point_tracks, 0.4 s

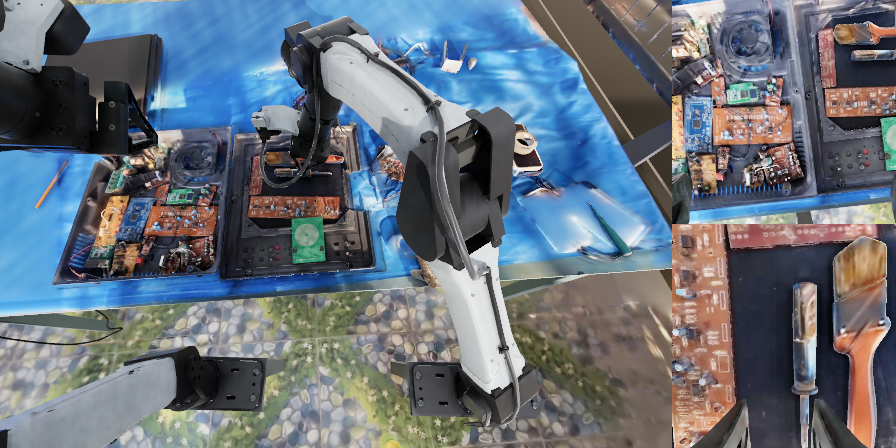R -68 -130 567, -32 40 86, 4 -90 44, 33. L -265 -102 319, 1 -4 100, 100 3 -1, 98. Camera 547, -1 -42 -91
0: (318.3, 117.0, 0.464)
1: (301.3, 170.8, 0.556)
2: (303.7, 150.0, 0.579)
10: (-38.4, 87.9, 0.199)
11: (155.0, 136.0, 0.318)
12: (53.2, 132.9, 0.319)

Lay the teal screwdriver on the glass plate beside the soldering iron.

0: (407.4, 116.1, 0.413)
1: (371.8, 169.2, 0.514)
2: (379.8, 146.6, 0.534)
10: (-38.2, 88.0, 0.199)
11: (155.2, 136.1, 0.318)
12: (53.1, 132.9, 0.319)
